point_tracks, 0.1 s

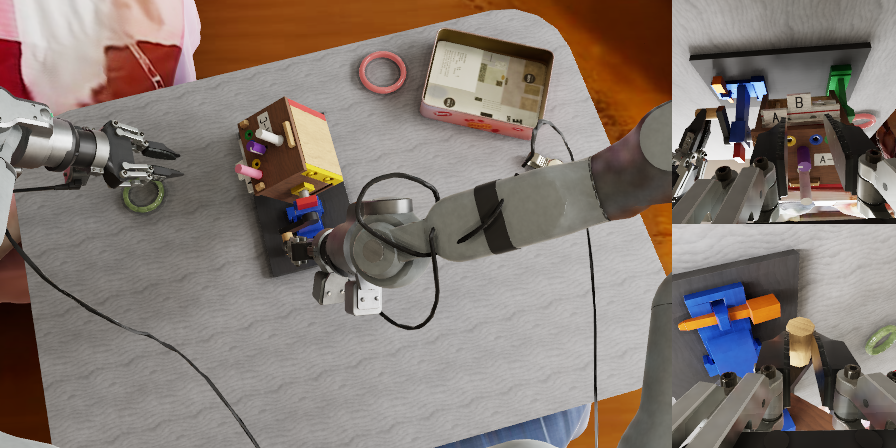R -69 32 1193, -47 -2 88, -88 8 -47, 17. L -234 -86 1147, 67 8 74, -26 -91 33, 24. Camera 1254, 0 -33 -95
0: (327.5, 249.0, 1.087)
1: (301.5, 244.3, 1.202)
2: (279.6, 246.6, 1.184)
10: (101.9, 152.4, 1.058)
11: (172.4, 151.2, 1.154)
12: (178.1, 178.1, 1.139)

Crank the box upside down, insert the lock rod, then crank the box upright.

0: (322.8, 245.7, 1.070)
1: (294.2, 240.9, 1.182)
2: (276.3, 242.8, 1.168)
10: (99.8, 152.6, 1.057)
11: (170.3, 151.6, 1.154)
12: (176.0, 178.4, 1.139)
